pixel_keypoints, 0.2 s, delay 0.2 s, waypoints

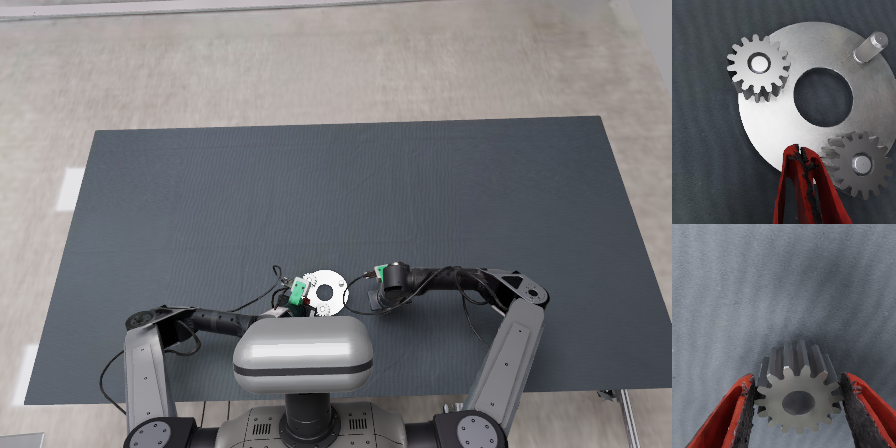R 139 227 1159, 0 39 92, 98 -18 8, 42. L -81 217 1158, 33 -14 93, 91 30 -28, 0. Camera 1205, -1 -40 -92

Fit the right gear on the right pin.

R547596490535615492550610490 L450642503474619501468615501
